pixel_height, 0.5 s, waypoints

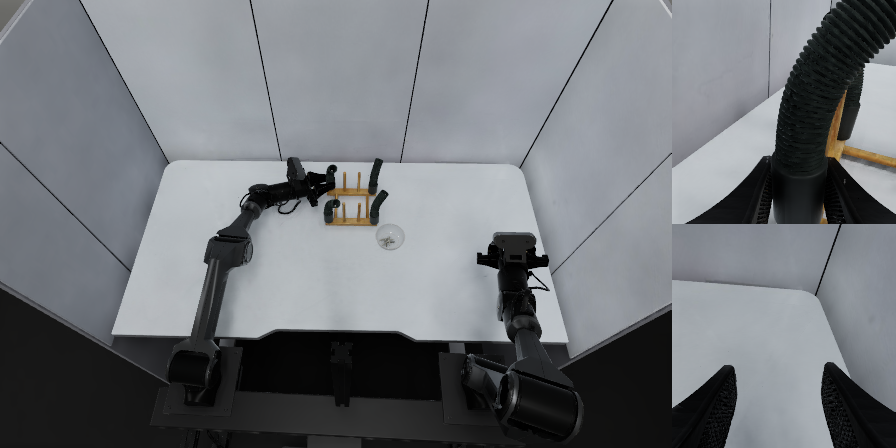R 387 841 484, 21 34 92, 97 -19 -15, 46. L -37 1001 785, 94 9 33, 33 -6 -94, 28. Camera 1059, -2 85 53, 100 2 0

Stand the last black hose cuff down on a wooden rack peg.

R508239217500500500499 L330182054500500501489
